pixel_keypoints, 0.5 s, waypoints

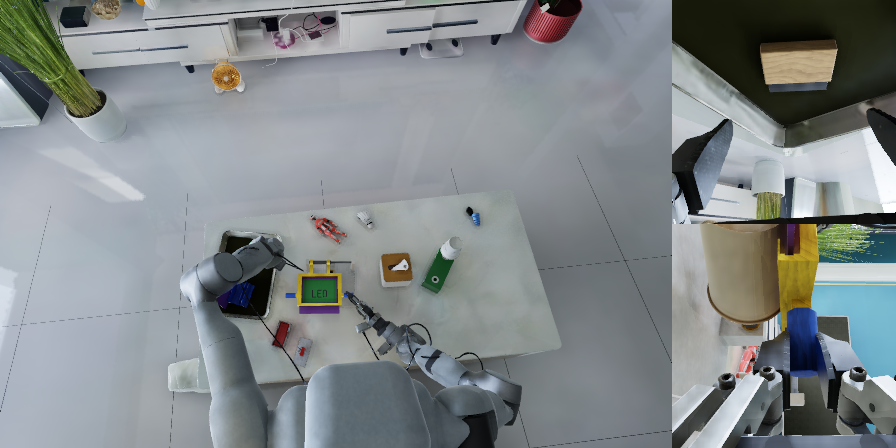R 45 264 1392, -71 -64 29, -1 -40 -92, 18. L -351 107 1480, -46 2 89, -57 76 -31, 82. Camera 1474, -1 -42 -91

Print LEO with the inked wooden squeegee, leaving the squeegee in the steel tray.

R535638500512605494512604506 L421544511403556508420527510
